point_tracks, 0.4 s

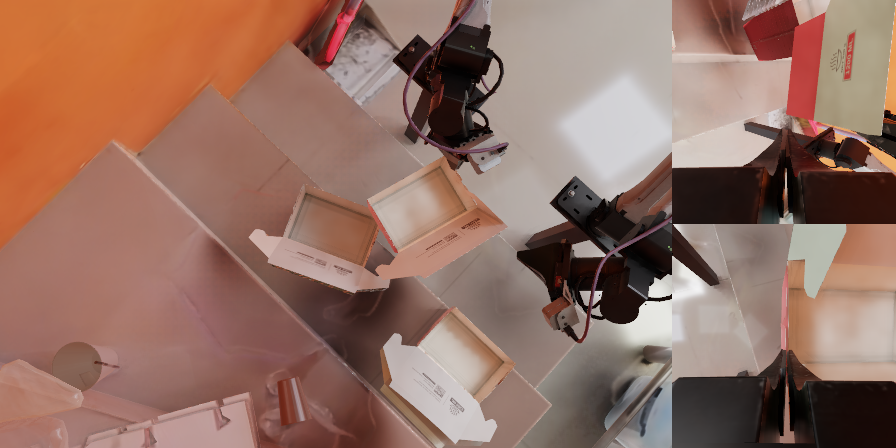R 228 -112 1275, 29 77 57, -86 47 -20, 1. L 340 63 1214, -86 5 50, -41 -63 -66, 0. Camera 1543, 0 -13 -99
0: (443.8, 110.4, 1.206)
1: (460.5, 162.4, 1.277)
2: (451.5, 167.4, 1.273)
10: (593.8, 257.1, 1.154)
11: (522.5, 255.3, 1.207)
12: (525.0, 261.9, 1.221)

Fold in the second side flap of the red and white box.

0: (443.9, 106.0, 1.206)
1: (470.6, 151.6, 1.277)
2: (463.6, 158.4, 1.273)
10: (579.0, 274.7, 1.144)
11: (513.1, 263.3, 1.220)
12: (517.1, 269.2, 1.232)
